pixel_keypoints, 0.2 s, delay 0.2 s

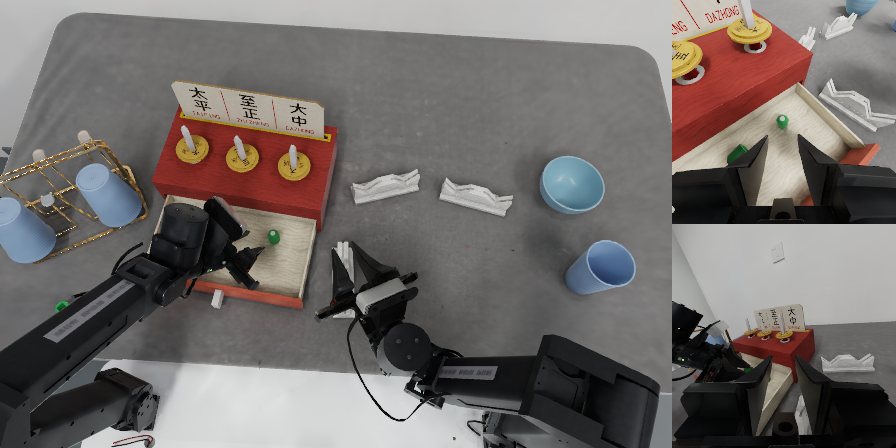R 15 46 756, -43 -83 36, 88 -30 37, 32. L -151 33 850, 49 -16 85, 69 67 -27, 38. Camera 876, 2 -38 -92

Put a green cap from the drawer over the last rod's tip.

R544645500494552499525534501 L374547515432541513410507514
